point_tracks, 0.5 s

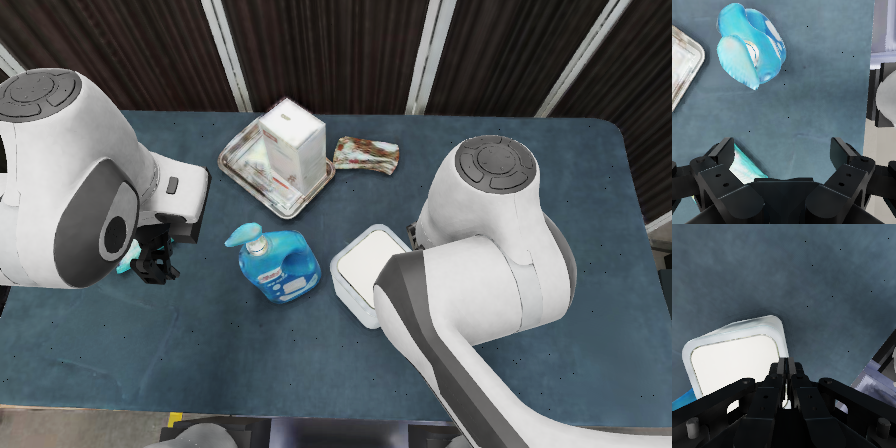R 147 75 668, 3 39 92, 50 79 -35, 1. L -235 31 630, 0 41 91, -8 91 -41, 85. Camera 892, -1 -39 -92
0: (444.7, 244.7, 0.557)
1: (424.9, 265.4, 0.672)
2: (432.7, 276.6, 0.664)
10: (145.5, 209.0, 0.520)
11: (170.7, 278.3, 0.608)
12: (186.7, 213.1, 0.651)

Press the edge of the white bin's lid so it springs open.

0: (422.6, 253.4, 0.575)
1: (405.5, 272.4, 0.689)
2: (413.9, 281.6, 0.683)
